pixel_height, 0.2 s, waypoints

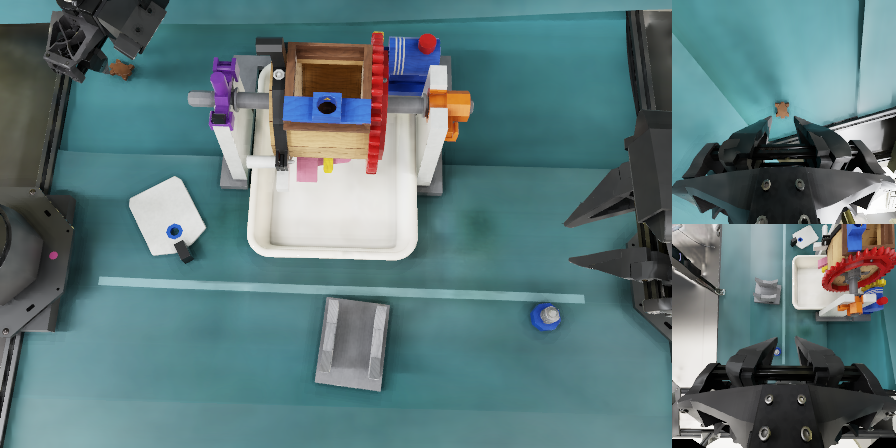R 223 531 152, -57 82 3, 3 -1 100, 30. L -337 748 493, 1 100 0, -39 1 -92, 37. Camera 785, -1 95 30, 100 1 0

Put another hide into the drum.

R583239255500500500501 L114060032500500500501
